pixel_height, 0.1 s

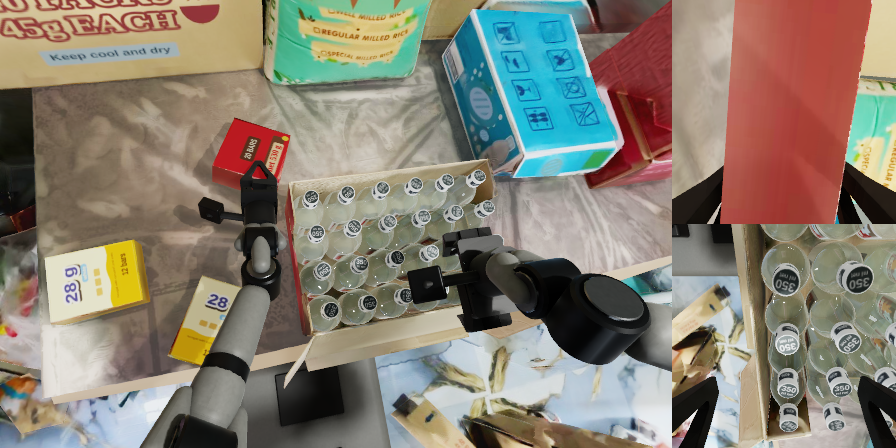R 282 558 75, 0 100 -1, -17 1 99, 89. L -29 756 313, -8 36 93, -2 -93 36, 54. Camera 822, 16 95 27, 99 -17 0

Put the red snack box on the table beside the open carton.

L260181047498500500517
